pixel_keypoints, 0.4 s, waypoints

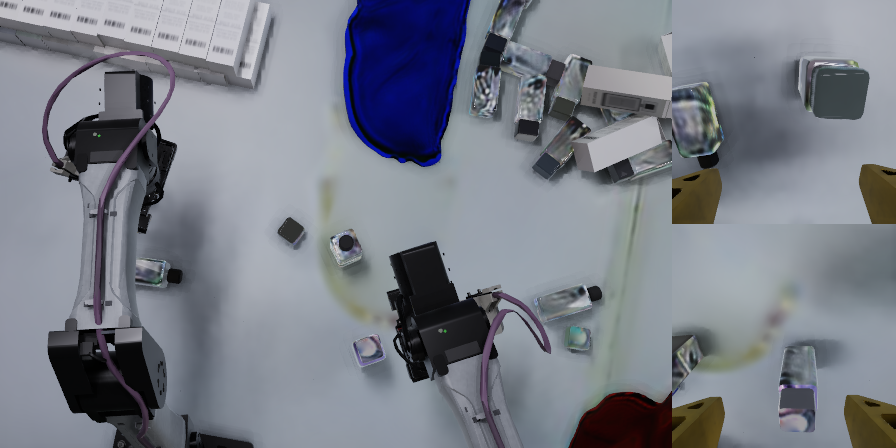R 106 140 1105, -6 11 99, 29 95 -9, 62. L -265 -48 1150, -14 16 98, 28 -94 19, 71. Camera 1259, 0 -18 -98

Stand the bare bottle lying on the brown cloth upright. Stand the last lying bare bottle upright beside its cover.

R738600546686579540704671531 L375535547339496524326594520
